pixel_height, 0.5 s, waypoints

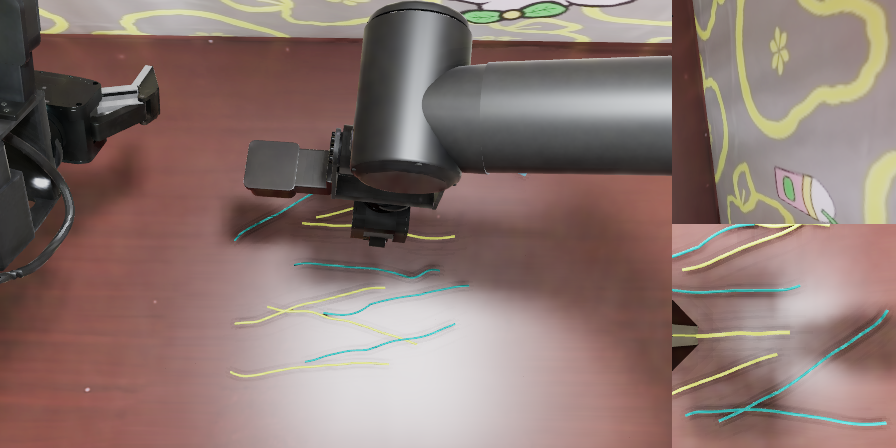R 50 794 225, 0 100 -1, 10 1 99, 1. L -215 624 330, 13 58 80, 99 0 -16, 107. Camera 842, 1 96 27, 100 -1 0

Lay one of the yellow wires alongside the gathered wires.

R369228050502498500499
